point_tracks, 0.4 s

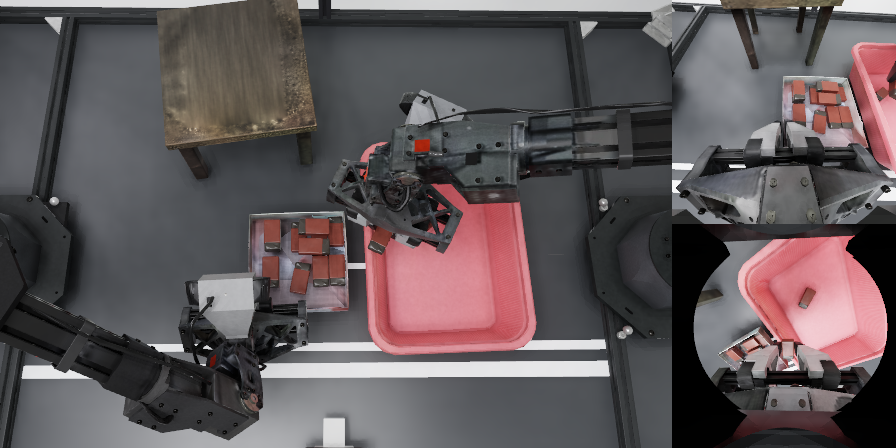R 65 4 722, -1 33 94, 90 42 -13, 22. L -115 81 749, -4 -52 85, 100 -5 2, 2. Camera 795, 1 -29 -96
0: (397.1, 191.8, 0.608)
1: (371.5, 220.4, 0.725)
2: (401.0, 234.0, 0.719)
10: (241.6, 347.8, 0.647)
11: (258.7, 283.6, 0.749)
12: (242.5, 284.5, 0.749)

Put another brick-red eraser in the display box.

0: (341.5, 205.9, 0.601)
1: (327.1, 239.7, 0.714)
2: (350.6, 244.9, 0.712)
10: (241.6, 347.8, 0.647)
11: (258.2, 283.7, 0.749)
12: (243.3, 284.5, 0.749)
